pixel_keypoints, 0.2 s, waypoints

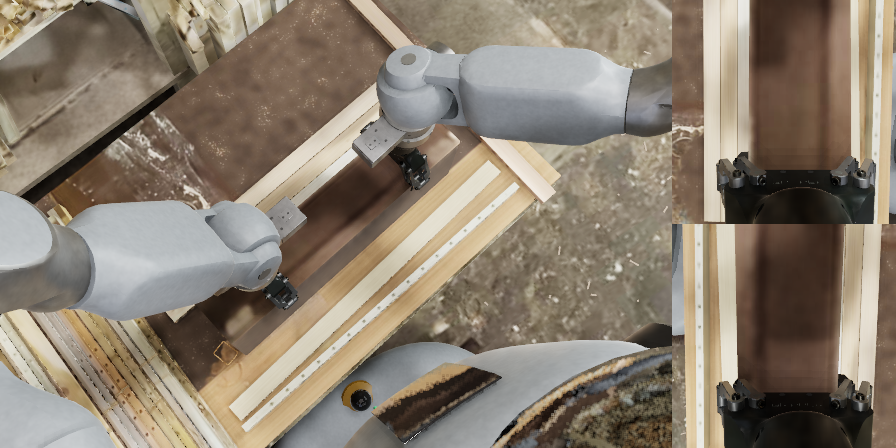R 87 -88 1180, -5 26 96, -68 -72 16, 83. L -105 81 1128, 4 19 98, 68 72 -16, 85. Camera 1246, 0 -26 -97

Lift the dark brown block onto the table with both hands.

R561372499564432503539392497 L420556502444593505416549498
